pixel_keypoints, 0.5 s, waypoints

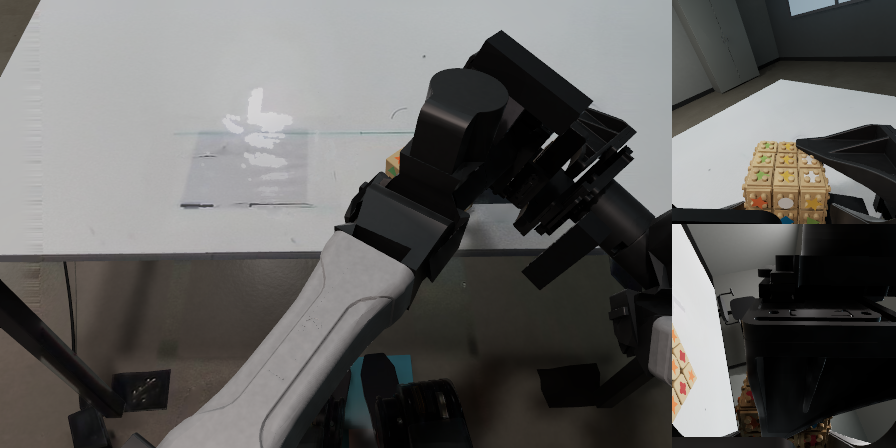R 232 -110 622, -65 -72 25, 27 -53 -80, 62. L 185 -95 603, 64 -51 57, 71 67 -21, 73. Camera 629, -1 -59 -81

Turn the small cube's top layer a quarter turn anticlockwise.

R794465501699369475721332527 L613445497698398501646334494
